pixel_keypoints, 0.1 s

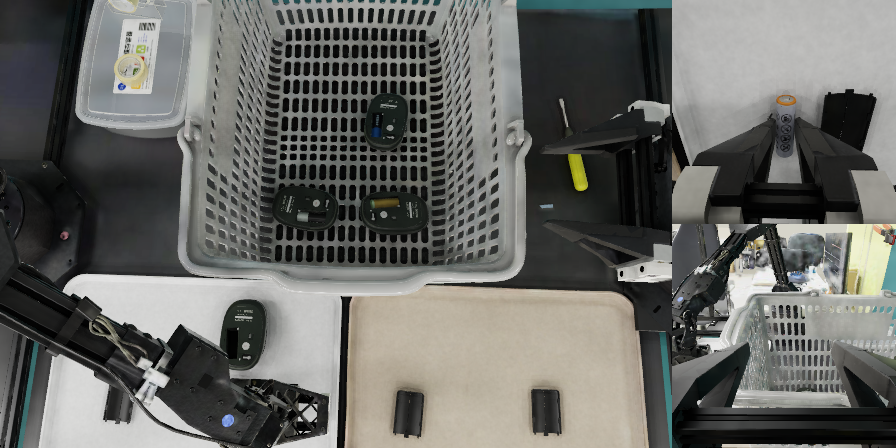R 192 -34 504, -100 -7 -7, 5 -98 21, 61. L -81 233 748, 4 25 97, -100 -4 5, 12. Camera 797, -3 -24 -97

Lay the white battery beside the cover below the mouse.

R851457500723511500720376500 L422779500420770501455773500
